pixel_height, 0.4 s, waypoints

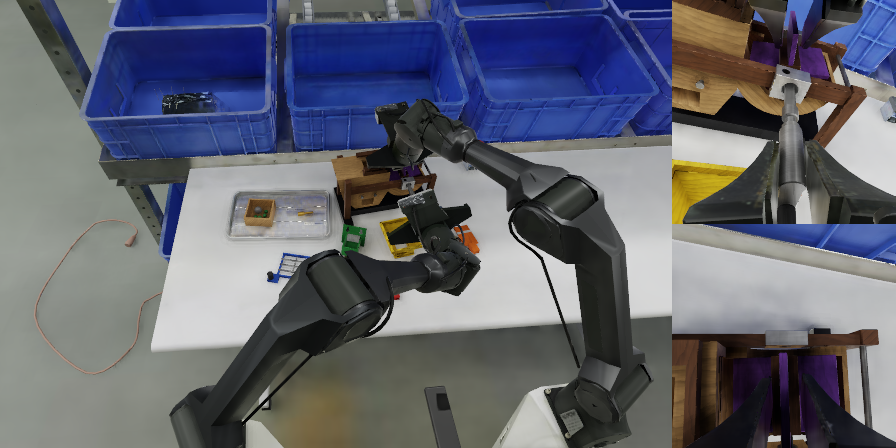R 143 602 657, 4 86 50, 96 -16 21, 16. L 170 624 545, -8 38 92, 93 -30 20, 15. Camera 733, 0 78 63, 100 0 0

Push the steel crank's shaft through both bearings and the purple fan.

R402161136500500500502 L417203109500501501485
